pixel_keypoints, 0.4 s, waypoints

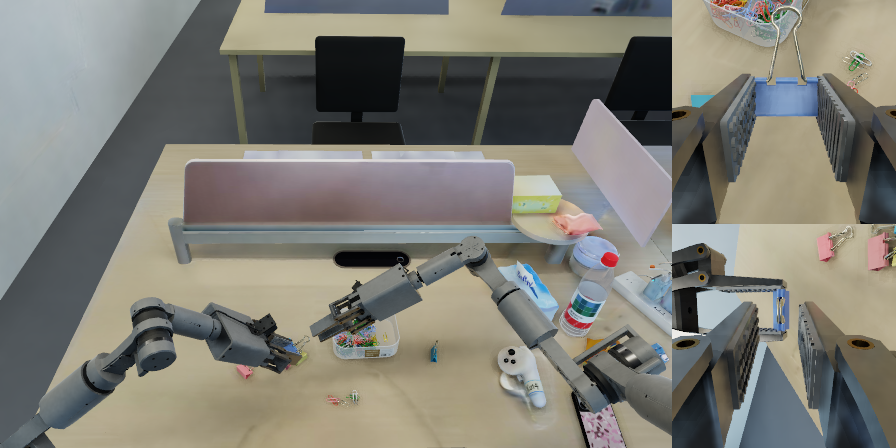R -27 206 930, -86 50 15, 42 49 76, 21. L -91 244 926, 54 37 76, 52 56 -64, 31. Camera 918, 1 -76 -65

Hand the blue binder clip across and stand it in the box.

R527626502470667507477673497 L411671500458702502448677498
